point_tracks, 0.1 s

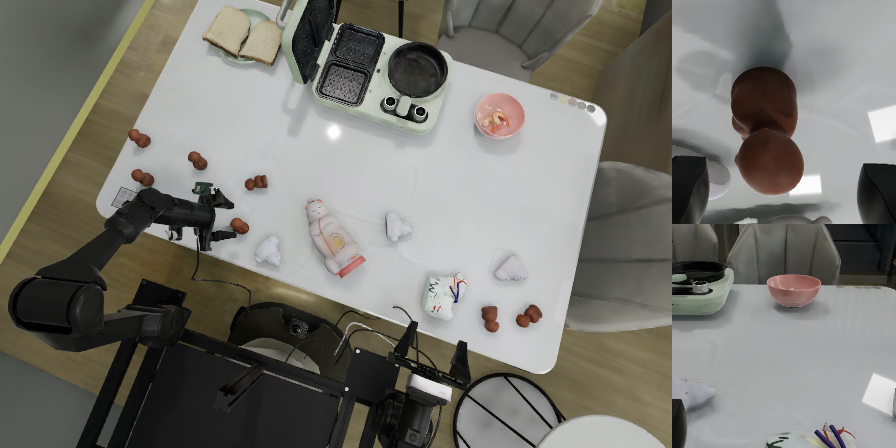R 203 228 730, 35 -89 30, 94 33 -11, 84. L -264 -9 898, 53 11 84, -4 -99 16, 56. Camera 944, 0 -21 -98
0: (420.3, 398.4, 0.694)
1: (412.0, 327.6, 0.736)
2: (461.9, 346.3, 0.724)
10: (187.5, 213.7, 0.797)
11: (229.7, 205.4, 0.904)
12: (229.6, 235.5, 0.892)

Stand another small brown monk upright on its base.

10: (183.4, 216.2, 0.786)
11: (228.0, 211.3, 0.893)
12: (226.4, 241.7, 0.875)
